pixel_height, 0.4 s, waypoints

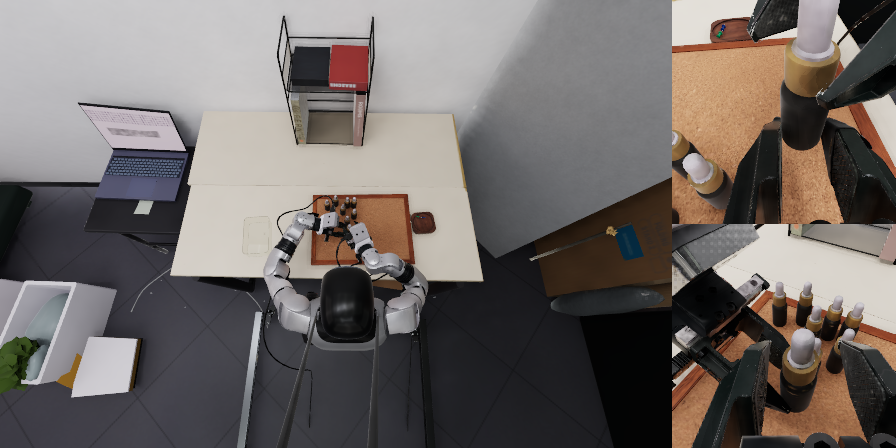R 39 888 329, -40 37 84, 89 -4 44, 40. L 31 937 328, 92 37 -10, -11 0 -99, 21. Camera 1045, -1 93 36, 100 1 0

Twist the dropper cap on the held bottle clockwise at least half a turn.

R351226153497445499501 L347231106500498501479
